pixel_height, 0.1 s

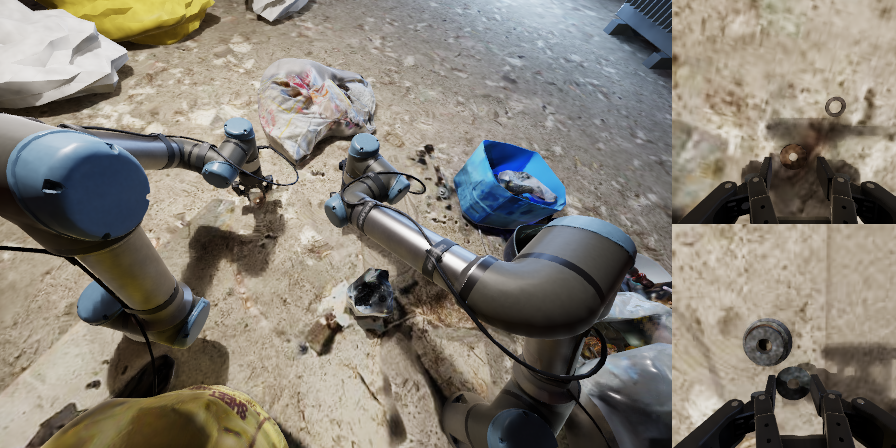R 119 785 493, 0 100 0, 100 0 3, 40. L -213 820 554, 0 100 0, 95 0 31, 52. Camera 850, 9 87 48, 99 -10 0

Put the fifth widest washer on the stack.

R337206063500498500490 L257196030500500500501
